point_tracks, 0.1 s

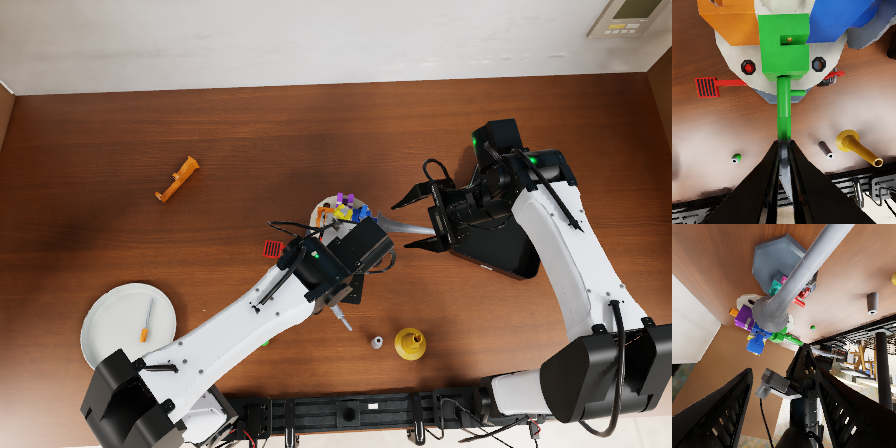R 115 2 725, -75 27 61, 31 95 -4, 64. L -5 96 765, 4 12 99, 99 14 -5, 11. Camera 903, 0 -37 -93
0: (473.4, 204.1, 0.652)
1: (397.6, 201.3, 0.727)
2: (413.4, 249.4, 0.724)
10: (329.6, 279.4, 0.646)
11: (342.1, 280.3, 0.764)
12: (324.4, 277.6, 0.765)

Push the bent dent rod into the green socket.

0: (473.3, 203.9, 0.652)
1: (397.5, 201.1, 0.727)
2: (413.4, 249.6, 0.723)
10: (329.8, 279.1, 0.644)
11: (338.8, 278.9, 0.763)
12: (327.4, 277.2, 0.764)
